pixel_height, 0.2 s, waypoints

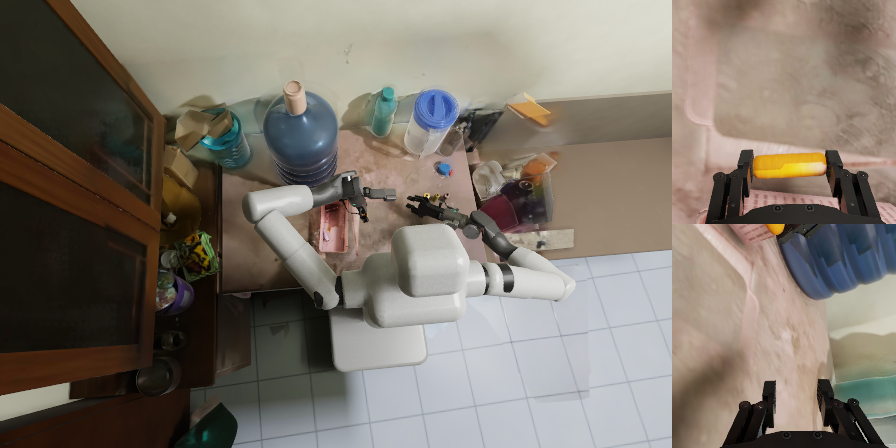R 297 1316 489, -82 29 48, -2 -87 49, 32. L 121 1319 449, 28 96 0, 8 -2 -100, 55. Camera 1419, 0 96 29, 100 0 0

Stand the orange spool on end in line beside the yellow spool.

R407204100510496501501 L369211099500503498489
